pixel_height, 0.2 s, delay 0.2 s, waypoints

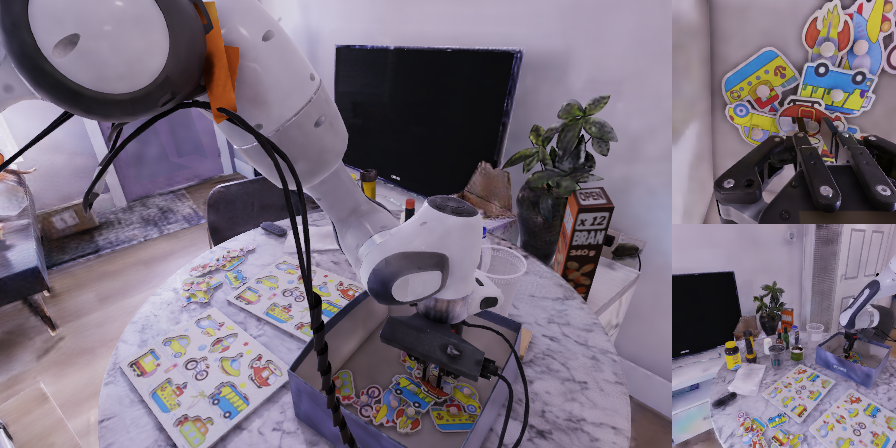R 138 573 461, -1 100 1, -84 -2 55, 23. Camera 599, -3 48 88, 100 6 0

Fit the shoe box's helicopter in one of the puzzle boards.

R432377027500500500477
